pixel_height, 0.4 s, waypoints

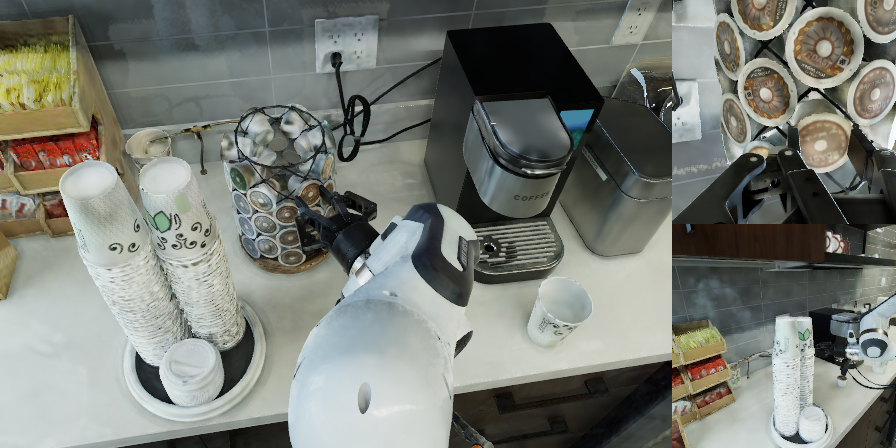R -37 655 582, -55 9 83, -83 0 -55, 40. Camera 865, 0 78 63, 100 0 0

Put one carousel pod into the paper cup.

R321210215500502501499
